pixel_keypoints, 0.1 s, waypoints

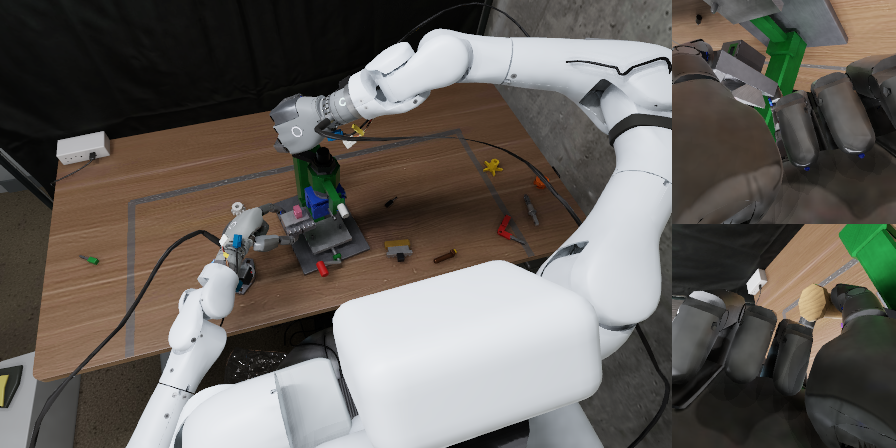R -80 -183 844, -19 -36 91, 97 -20 12, 16, tips -59 -151 230, -57 -177 231, -30 -144 134, -9 -147 131, 10 -154 122. L -115 11 998, 62 16 77, -45 -73 51, 57, tips -67 136 225, -68 208 227, -30 153 127, -9 155 124, 10 161 115. Camera 993, 0 -54 -84

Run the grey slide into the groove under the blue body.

R467382500454366501466363499t500501500i500500500 L417490500453496489458511511i500501500r500500500
